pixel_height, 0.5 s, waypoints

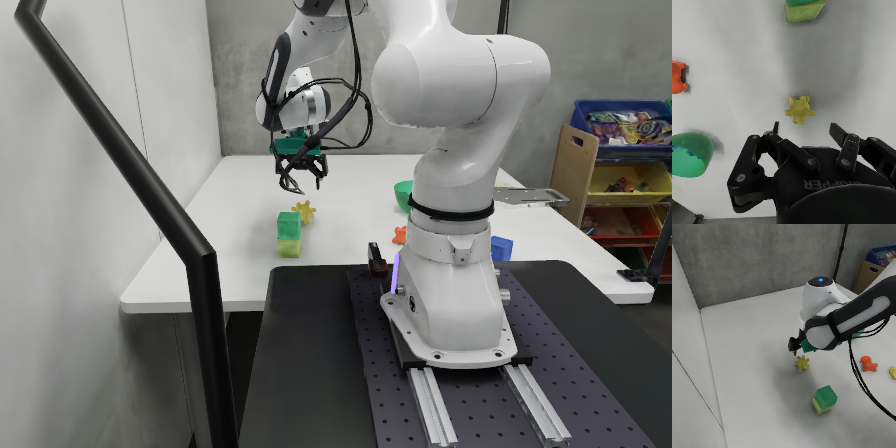R -96 440 1285, 3 99 13, -99 1 17, 88. Camera 555, 0 40 92, 100 0 0

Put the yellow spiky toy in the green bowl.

R302207048500501500501
